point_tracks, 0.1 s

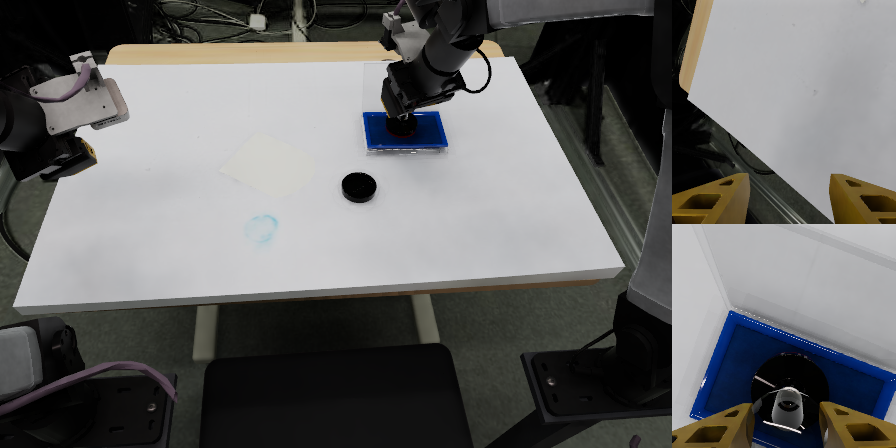R 110 -188 745, -22 23 95, 90 -33 29, 32. L -313 -108 569, 9 -7 99, 41 91 3, 40. Camera 549, 4 -60 -80
0: (438.2, 62.2, 0.631)
1: (391.2, 108.8, 0.737)
2: (419.6, 100.2, 0.753)
10: (-4.0, 118.7, 0.450)
11: (86.5, 156.6, 0.570)
12: (65.4, 111.3, 0.569)

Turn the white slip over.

0: (438.6, 71.2, 0.640)
1: (402.5, 115.2, 0.750)
2: (413.2, 111.9, 0.756)
10: (-9.9, 109.8, 0.448)
11: (84.6, 149.7, 0.567)
12: (62.7, 103.9, 0.566)
